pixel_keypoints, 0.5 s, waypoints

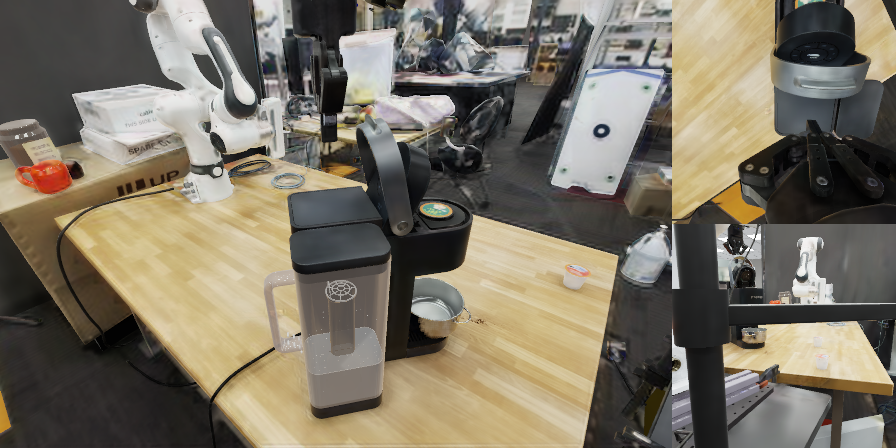R -10 -125 444, 3 87 50, 19 48 -86, 0. Camera 527, -3 -87 -50

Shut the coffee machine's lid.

R499237512501381505502387514
